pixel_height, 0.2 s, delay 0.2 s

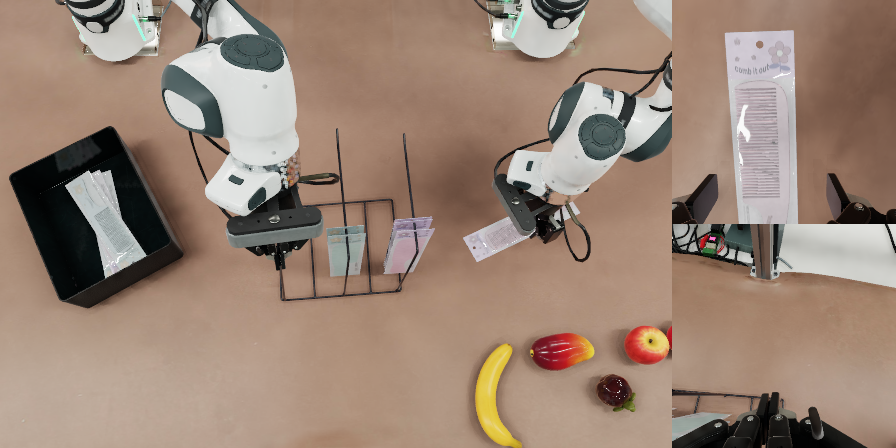R -97 770 216, 0 90 -44, -98 -9 -17, 6. L 392 1018 380, -1 100 0, -40 0 92, 89. Camera 1052, -1 94 34, 100 1 0

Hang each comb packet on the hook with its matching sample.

R280260279501500500494 L521225019501499499501
